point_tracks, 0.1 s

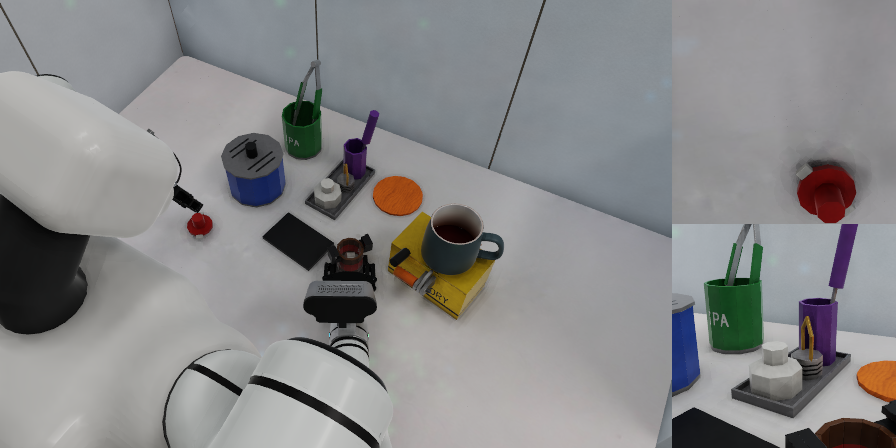R 24 67 961, 3 -57 82, 100 2 -2, 47. L -258 -42 952, 25 28 93, -78 -50 37, 37. Camera 835, 0 -59 -81
0: (349.3, 310.0, 0.862)
1: (330.7, 262.0, 0.962)
2: (368.8, 262.8, 0.960)
10: (148.1, 174.9, 0.841)
11: (176.4, 192.0, 0.962)
12: (199.0, 208.0, 0.942)

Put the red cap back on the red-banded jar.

0: (349.4, 310.0, 0.862)
1: (344.0, 262.3, 0.961)
2: (355.8, 262.6, 0.961)
10: (151.2, 180.1, 0.851)
11: (179.0, 196.5, 0.972)
12: (201.0, 212.2, 0.952)
